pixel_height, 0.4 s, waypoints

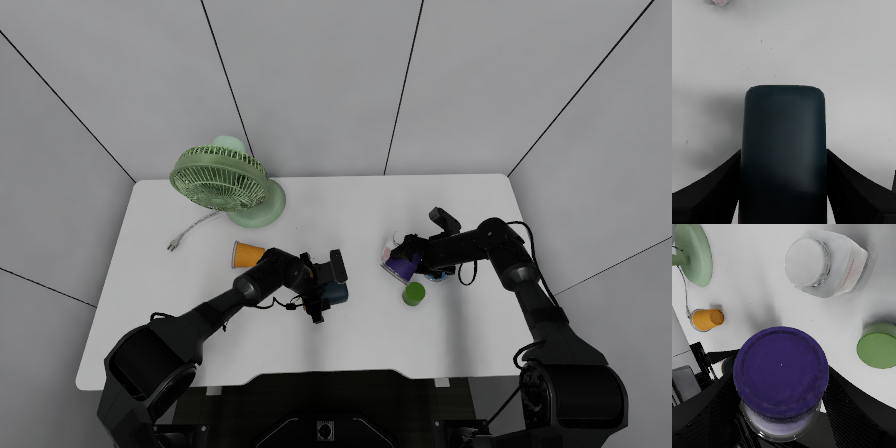R 168 707 288, -57 81 14, 77 59 -25, 61. L -21 800 238, 32 95 5, 23 -2 -97, 61. Camera 885, 1 88 47, 100 -2 0

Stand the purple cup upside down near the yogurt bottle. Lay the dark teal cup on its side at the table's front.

R428227204548465490497 L333308082501498500497
